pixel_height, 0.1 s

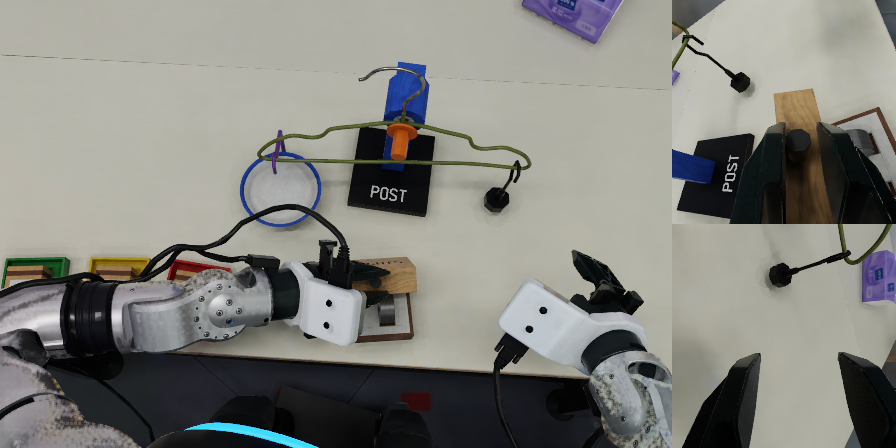R 225 573 160, -2 63 78, 41 -71 58, 45. L 46 615 165, 87 44 20, -6 50 -87, 18. Camera 712, 0 94 35, 100 0 0

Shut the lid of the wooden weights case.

R565277139500500500501 L380300090519513506499
